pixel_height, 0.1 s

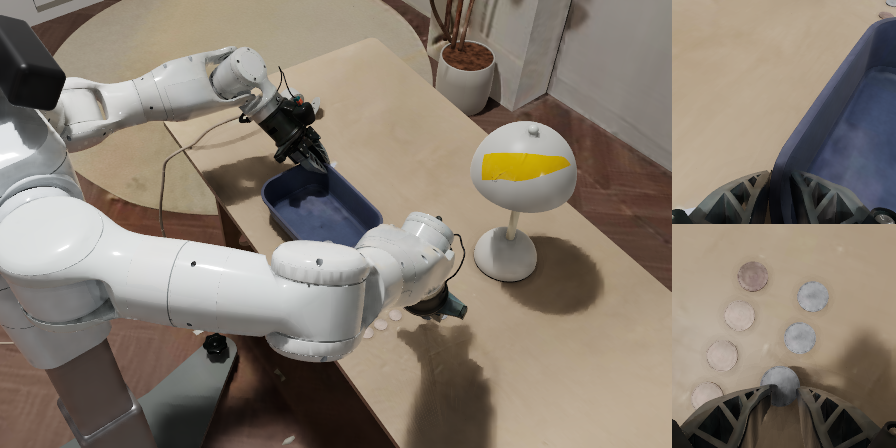R 157 1056 752, 16 95 26, 85 0 -53, 23. L -28 1039 1101, 65 71 -28, -36 -4 -93, 11. Camera 1086, 0 74 67, 100 0 0

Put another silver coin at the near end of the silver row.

R427316020501500500493 L322167047500500500493
